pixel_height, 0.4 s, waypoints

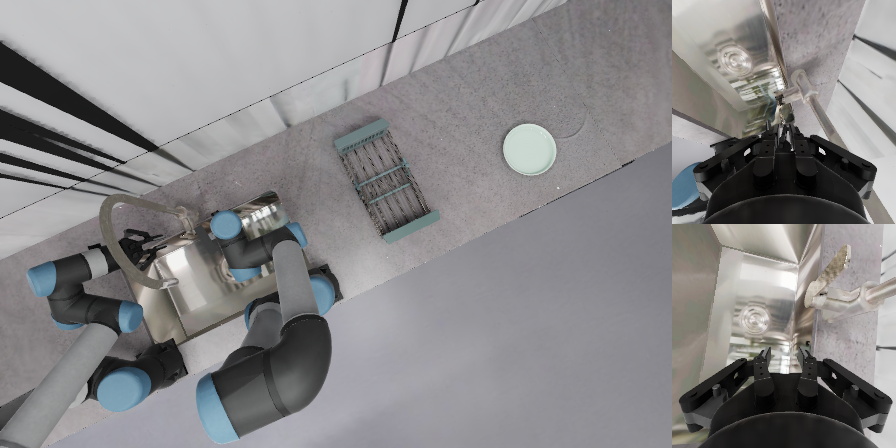R -380 1122 75, -32 95 -1, -52 -17 84, 44. L -543 1006 35, 59 73 35, -25 -25 94, 17. Camera 1422, -1 100 9, 100 1 0

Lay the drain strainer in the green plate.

R234247147485459496501 L159242416500500500499
